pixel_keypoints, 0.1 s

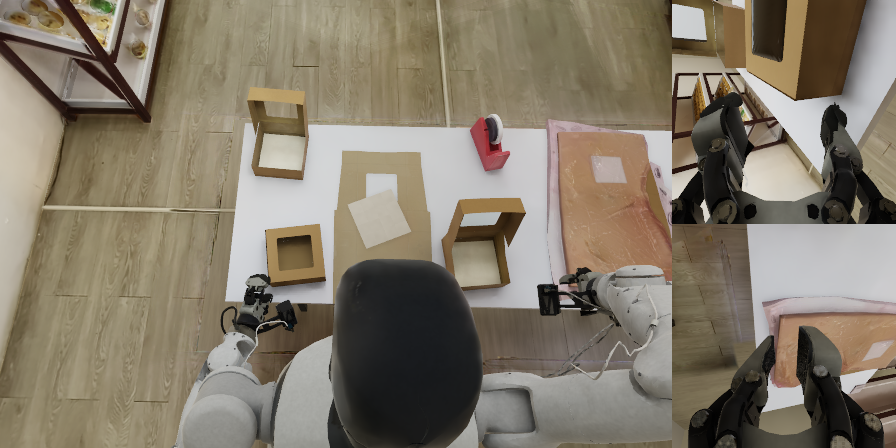R 563 153 1040, -2 9 100, -8 -99 9, 19. L -194 170 1174, 22 -66 72, 16 75 64, 65. Camera 1252, 0 -33 -94

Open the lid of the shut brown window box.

R763599500733609500731580500 L417648504436606500430580503
